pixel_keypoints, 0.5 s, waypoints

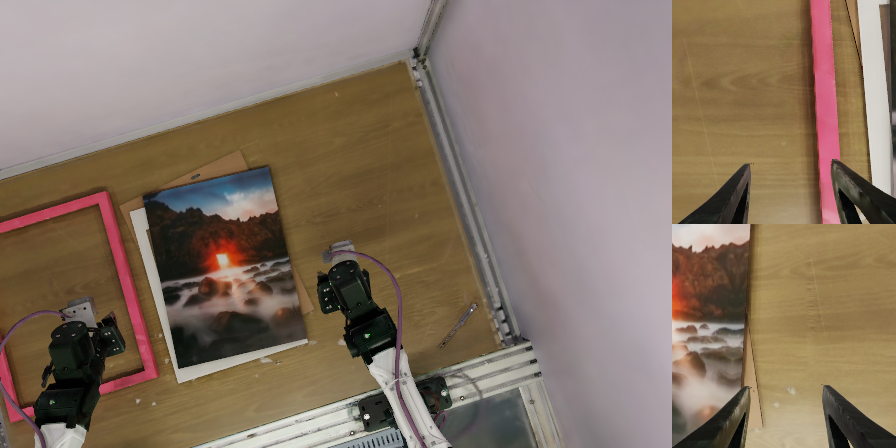R -11 102 1109, -35 -34 87, 93 -25 27, 35. L -486 201 1114, -20 -42 89, 95 -29 8, 40. Camera 1233, 0 -8 -100

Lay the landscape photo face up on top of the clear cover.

R530640437504597454534583442 L200813419240738429207752431
